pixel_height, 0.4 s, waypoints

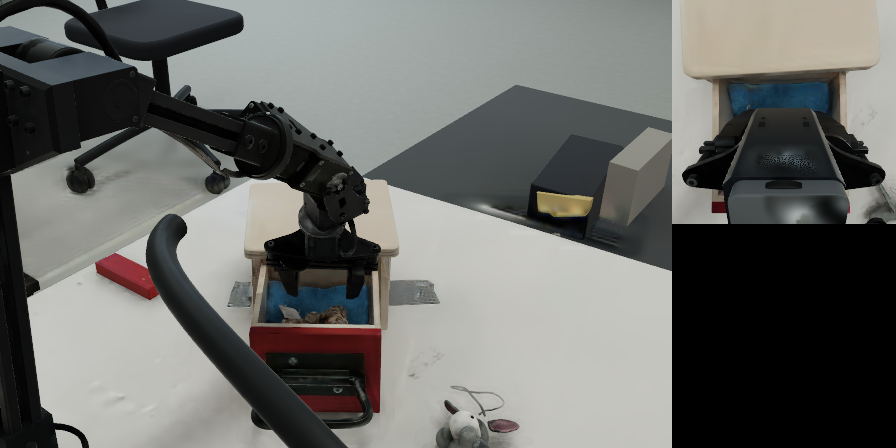R -12 414 621, -1 91 42, 100 3 -3, 47. Camera 512, 0 49 87, 100 0 0

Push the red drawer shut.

R325259120501499498499
